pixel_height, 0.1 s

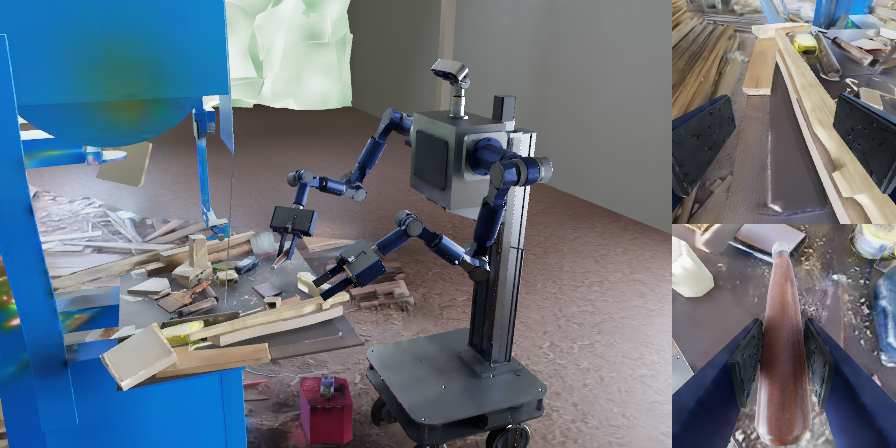R -178 805 1889, -23 77 -60, -93 1 37, 30. L -38 719 1457, -83 50 -24, -28 -1 96, 72. Camera 860, 0 34 94, 100 0 0

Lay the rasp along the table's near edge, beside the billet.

R296259054500494500470 L321288142501500500501
